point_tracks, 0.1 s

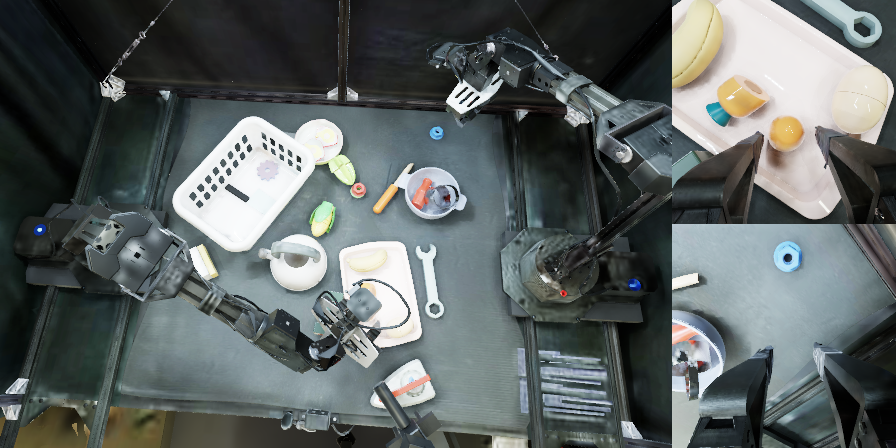R 286 -234 952, 0 34 94, 73 -64 23, 31. L 65 191 902, 54 -16 83, 69 64 -33, 39. Camera 942, 0 -34 -94
0: (484.0, 82.2, 0.839)
1: (458.6, 124.3, 0.946)
2: (474.0, 110.7, 0.958)
10: (336.3, 337.8, 0.802)
11: (377.7, 326.3, 0.892)
12: (357.1, 306.0, 0.912)

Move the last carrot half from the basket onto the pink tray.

0: (484.0, 82.3, 0.840)
1: (458.5, 124.6, 0.946)
2: (474.2, 110.6, 0.959)
10: (336.8, 338.6, 0.797)
11: (379.7, 328.1, 0.885)
12: (358.2, 306.6, 0.906)
